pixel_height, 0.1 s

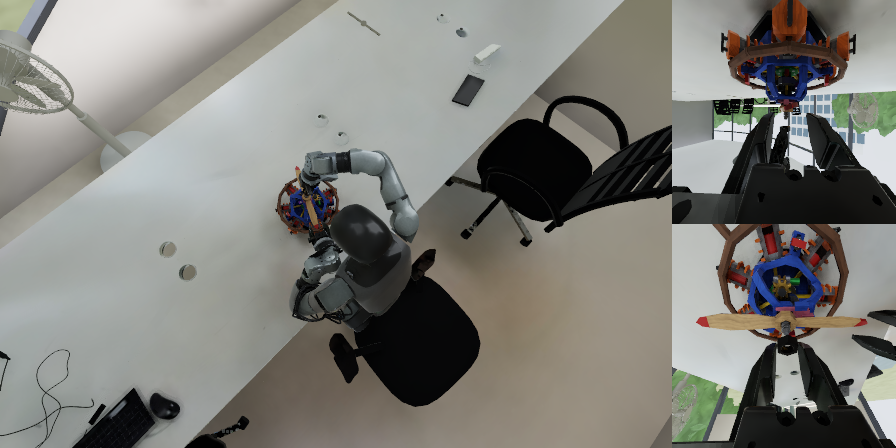R -106 1039 448, -24 97 -10, 33 -2 -94, 21. L -72 1078 337, -31 51 81, -94 -1 -35, 35. Camera 1235, -1 95 30, 100 1 0

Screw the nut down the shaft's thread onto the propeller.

R306191197500500500479 L316224153500501500501
